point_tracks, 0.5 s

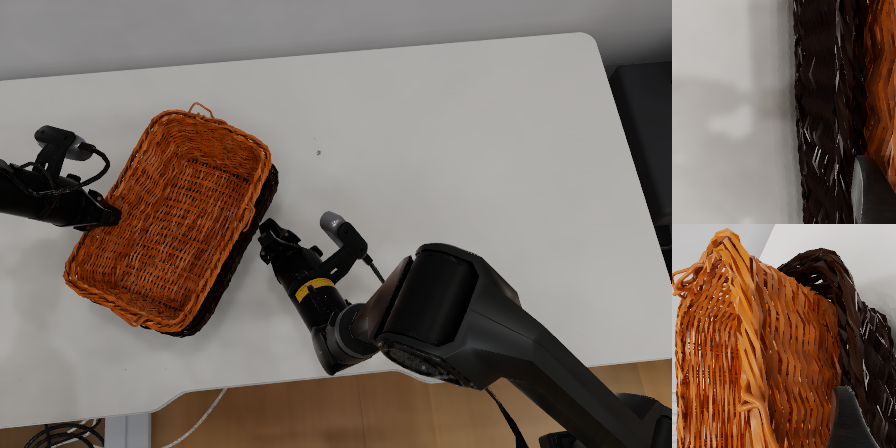R -85 14 903, -43 -57 70, 47 52 72, 31. L -321 -14 894, 41 17 90, 87 24 -44, 13. Camera 949, 0 -38 -93
0: (310.7, 288.5, 0.819)
1: (266.6, 224.8, 0.884)
2: (285.9, 243.2, 0.921)
10: (37.7, 196.1, 0.787)
11: (116.7, 217.0, 0.887)
12: (99.9, 211.4, 0.902)

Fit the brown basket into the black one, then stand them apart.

0: (285.0, 280.7, 0.838)
1: (244.3, 218.7, 0.903)
2: (263.8, 236.8, 0.940)
10: (37.6, 196.3, 0.786)
11: (112.3, 216.4, 0.890)
12: (102.1, 213.1, 0.899)
